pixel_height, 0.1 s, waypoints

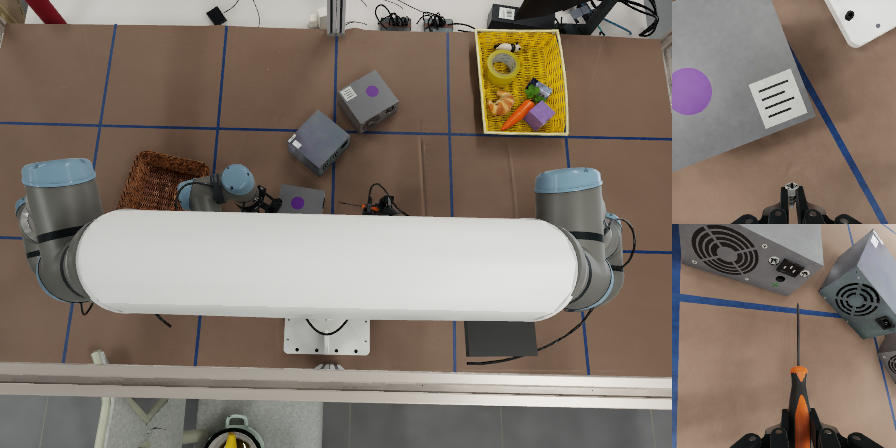R 150 1560 450, -19 82 53, 13 -52 85, 24. L -237 1537 435, 0 100 0, -52 0 -86, 11. Camera 1627, 1 97 25, 100 -1 0

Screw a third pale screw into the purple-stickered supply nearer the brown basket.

R379206085529500496476 L285199131500485499489
